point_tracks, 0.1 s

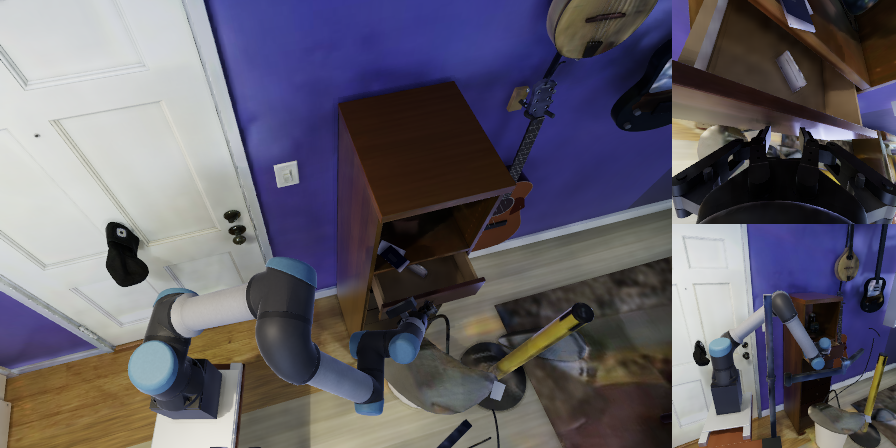R 275 273 1421, 34 -21 92, 77 -49 -40, 40. Camera 1325, 0 -51 -86
0: (414.4, 323.4, 1.311)
1: (413.0, 311.8, 1.433)
2: (428.6, 304.2, 1.409)

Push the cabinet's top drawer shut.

0: (410.1, 316.7, 1.329)
1: (409.8, 304.4, 1.451)
2: (424.7, 296.4, 1.425)
